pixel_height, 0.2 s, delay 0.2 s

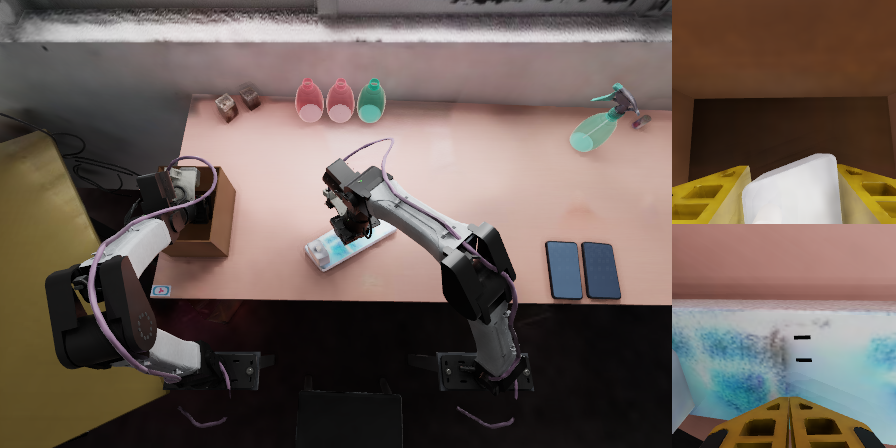R 37 802 260, -15 98 -11, 84 18 51, 0. L -349 805 351, 1 81 58, 100 -1 0, 41. Camera 852, 1 94 34, 100 -1 0

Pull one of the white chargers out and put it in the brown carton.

R349237050 L200205041500499501511
